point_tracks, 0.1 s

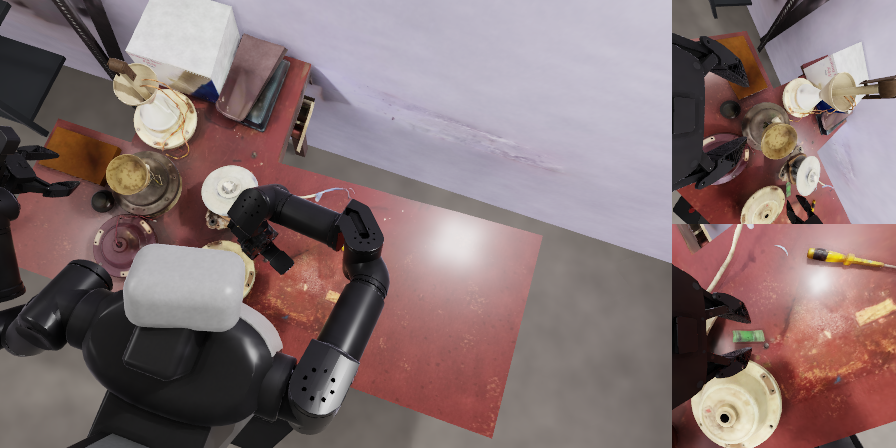R -210 64 1279, -1 20 98, -69 71 -15, 48. L -681 -141 1133, 43 -18 89, 66 74 -16, 92. Camera 1307, 0 -21 -98
0: (257.4, 239.0, 1.162)
1: (272.3, 237.5, 1.284)
2: (255.7, 254.3, 1.274)
10: (22.9, 172.9, 1.027)
11: (84.3, 184.9, 1.124)
12: (60.0, 153.8, 1.142)

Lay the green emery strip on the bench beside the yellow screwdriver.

0: (258.4, 240.0, 1.174)
1: (273.3, 238.6, 1.297)
2: (256.8, 255.3, 1.286)
